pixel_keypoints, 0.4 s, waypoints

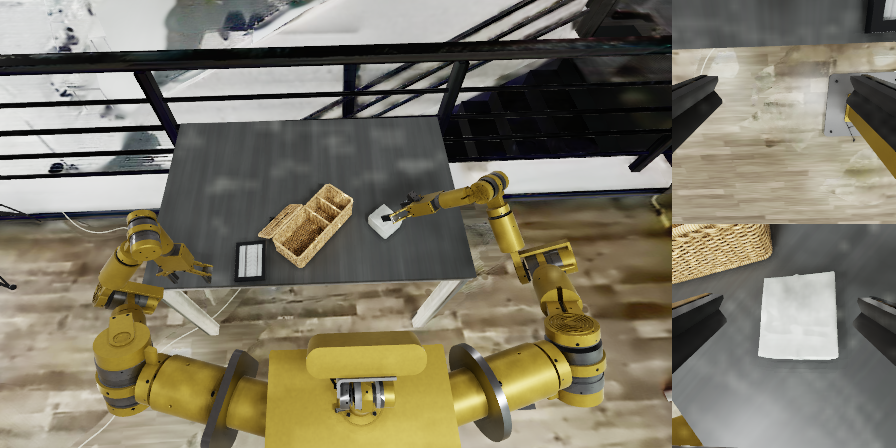R 199 -43 1297, -52 12 84, 72 -47 51, 91. L -460 186 1167, -1 52 86, 100 0 2, 91. Camera 1217, 0 -50 -87

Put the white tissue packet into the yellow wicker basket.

R573485542542502539561481538 L346562500376585500342585500
